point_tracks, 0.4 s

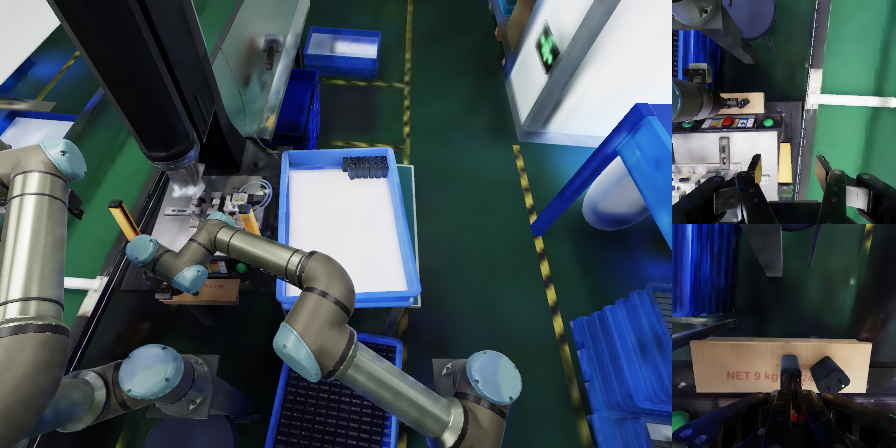R -477 194 1157, 0 43 90, -100 -1 0, 4. L -669 -25 881, -1 47 88, -100 -2 0, 59. Camera 1070, 1 -54 -84
0: (174.7, 272.3, 1.049)
1: (193.4, 283.6, 1.157)
2: (186.1, 283.5, 1.157)
10: (30.0, 186.7, 0.775)
11: (50.6, 213.5, 0.881)
12: (82.4, 214.0, 0.881)

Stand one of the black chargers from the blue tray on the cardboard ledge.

0: (174.1, 271.6, 1.044)
1: (195.2, 283.0, 1.152)
2: (183.4, 282.9, 1.152)
10: (29.9, 186.8, 0.774)
11: (50.4, 213.6, 0.881)
12: (82.5, 214.1, 0.881)
